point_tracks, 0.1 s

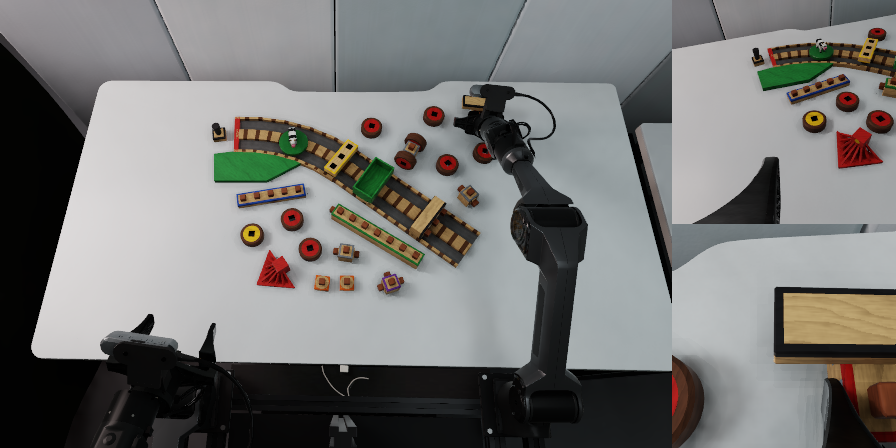R 355 -258 1103, 10 -39 92, 99 13 -5, 31. L -231 155 665, 6 -59 80, 99 16 4, 86. Camera 954, 0 -37 -93
0: (490.4, 129.0, 0.993)
1: (469.3, 118.4, 1.105)
2: (490.2, 120.7, 1.102)
10: (148.6, 401.2, 0.569)
11: (216.3, 332.9, 0.667)
12: (145.4, 322.5, 0.663)

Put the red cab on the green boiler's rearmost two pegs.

0: (491.3, 124.8, 0.975)
1: (472.6, 114.7, 1.086)
2: (487.5, 115.6, 1.083)
10: (148.0, 394.7, 0.573)
11: (201.4, 322.7, 0.666)
12: (158.8, 316.5, 0.664)
